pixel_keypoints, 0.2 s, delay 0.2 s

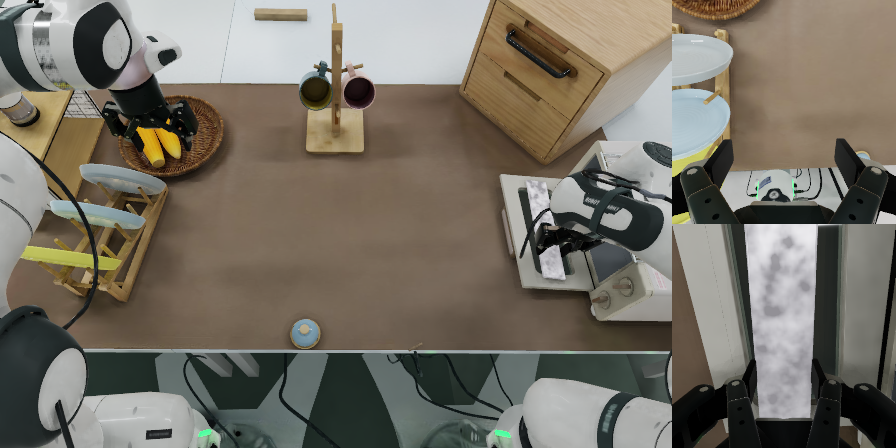R 495 63 996, -12 50 86, 99 14 5, 52. L -320 -141 813, 3 55 83, 100 0 -3, 88. Camera 949, 1 -48 -88

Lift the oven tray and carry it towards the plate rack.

R734483447696523455710524454 L322316503374387507318394500
